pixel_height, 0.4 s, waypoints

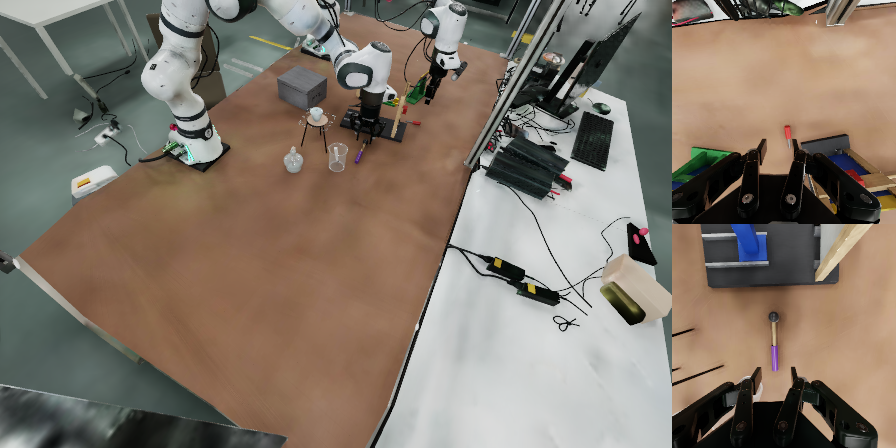R 167 773 971, 0 100 0, 94 0 -34, 51. L 470 741 1232, 4 100 -1, -52 1 -86, 45. Camera 876, 5 81 58, 100 -7 0

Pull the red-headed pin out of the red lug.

R365140102500500500499 L426100126501499504501
